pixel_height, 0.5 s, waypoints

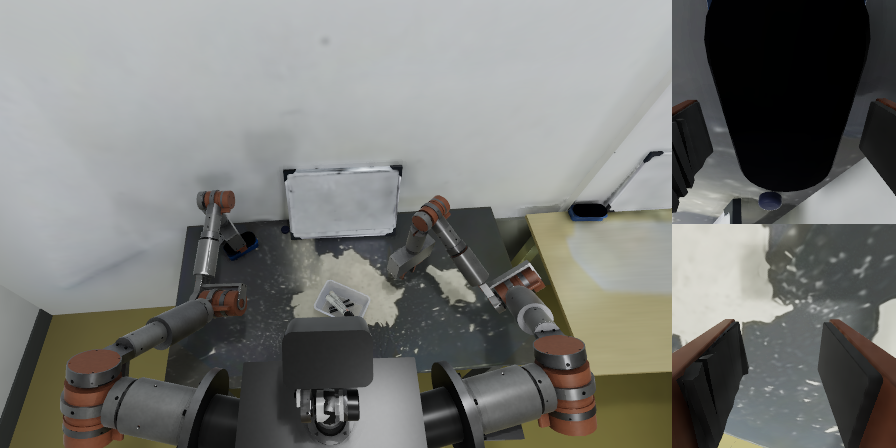R 226 1140 580, 0 100 -1, 81 1 59, 35. L -355 1208 736, 14 98 10, -57 0 82, 72. Camera 1270, 0 83 56, 100 0 0

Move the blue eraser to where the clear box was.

R406271130500500500500 L239241057500500500500
